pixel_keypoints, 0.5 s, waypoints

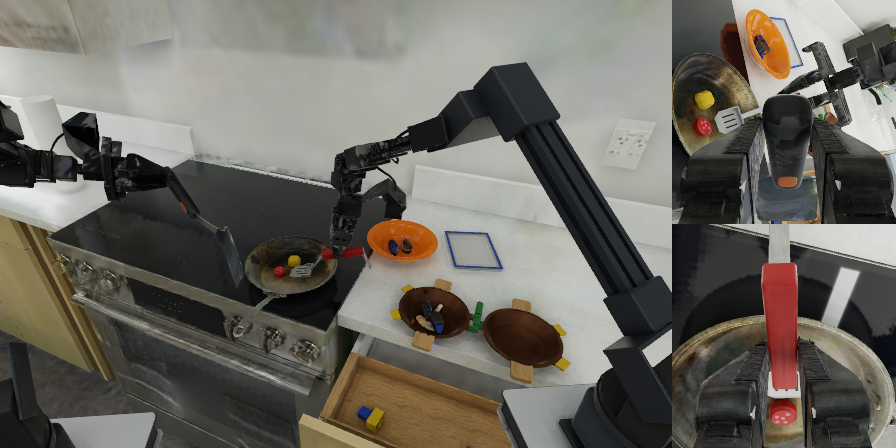R 4 59 845, -7 83 55, -14 54 -83, 16. L -329 -90 772, 91 2 41, 36 -49 -79, 28. Camera 596, 0 -84 -54

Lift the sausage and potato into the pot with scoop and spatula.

R506469500503537492502546508 L278399512345404486347405464
